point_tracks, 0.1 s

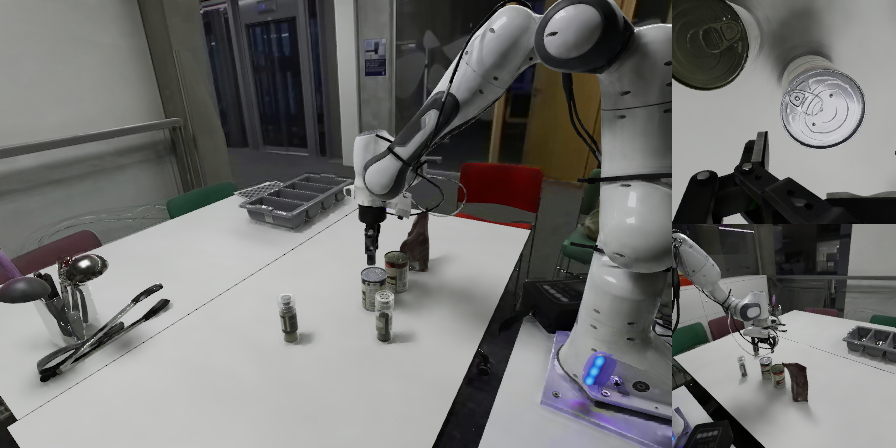R 103 92 1003, 6 91 41, -19 41 -89, 87. Camera 654, -5 -91 -40
0: (372.2, 217.3, 0.954)
1: (374.6, 247.8, 1.051)
2: (370.9, 266.8, 0.955)

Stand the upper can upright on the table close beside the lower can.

0: (373.1, 216.3, 0.951)
1: (375.3, 247.4, 1.047)
2: (371.6, 266.1, 0.950)
